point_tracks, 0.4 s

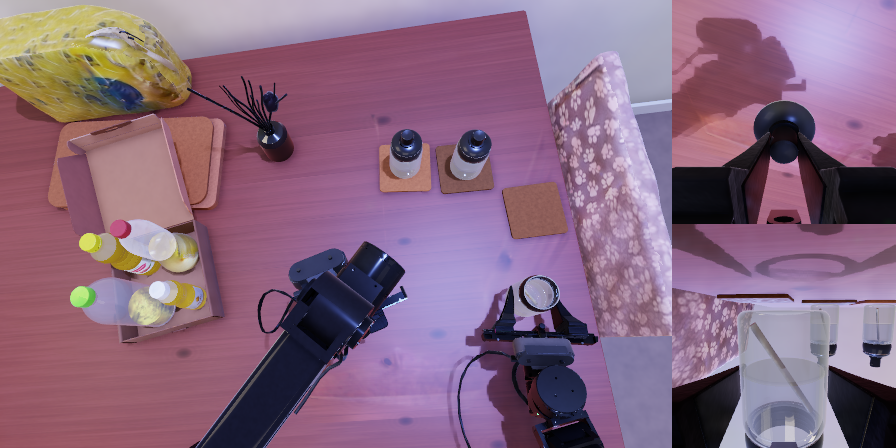R 333 119 736, 7 -86 50, -99 -1 13, 62. L 28 151 668, 13 25 96, 92 -39 -2, 22. Camera 851, -12 -25 -96
0: (542.2, 365.5, 0.676)
1: (555.9, 294.3, 0.731)
2: (505.7, 292.8, 0.742)
10: (345.8, 318.0, 0.553)
11: (366.3, 316.2, 0.668)
12: (341.7, 326.5, 0.669)

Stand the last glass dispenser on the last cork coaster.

0: (526.6, 381.3, 0.669)
1: (513.4, 305.7, 0.728)
2: (489.4, 310.1, 0.731)
10: (345.8, 318.0, 0.553)
11: (359.9, 318.8, 0.668)
12: (348.0, 323.8, 0.669)
